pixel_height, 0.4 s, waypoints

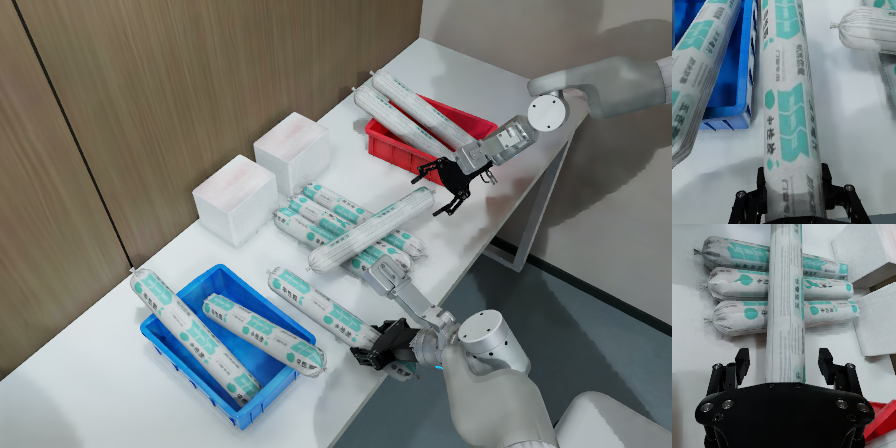R 173 814 788, -72 69 -8, -54 -49 68, 66. L 47 837 486, -57 69 44, 62 1 78, 41. Camera 919, 0 75 66, 100 1 0

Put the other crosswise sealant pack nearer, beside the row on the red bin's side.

R430194105500500500499 L367347056498499494459
